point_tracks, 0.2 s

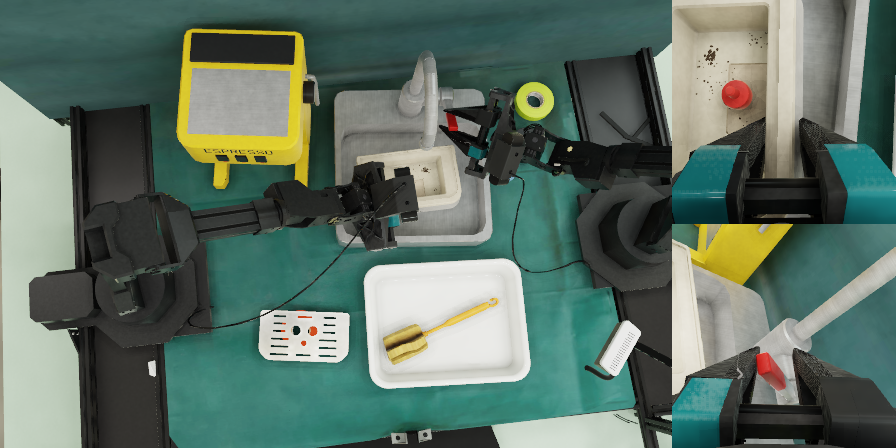R 197 -184 1112, -88 -36 31, 20 -88 -43, 25. L 115 -32 1152, 61 -2 79, 15 98 -9, 19. Camera 1218, 0 -18 -98
0: (512.8, 141.3, 1.074)
1: (443.6, 131.9, 1.121)
2: (450.7, 107.8, 1.102)
10: (360.6, 206.6, 1.057)
11: (400.3, 217.4, 1.150)
12: (396.8, 196.3, 1.154)

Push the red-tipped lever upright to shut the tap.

0: (518.8, 119.2, 1.048)
1: (447.5, 117.7, 1.100)
2: (453.3, 92.4, 1.090)
10: (360.6, 206.6, 1.057)
11: (399.4, 212.2, 1.151)
12: (397.7, 201.5, 1.153)
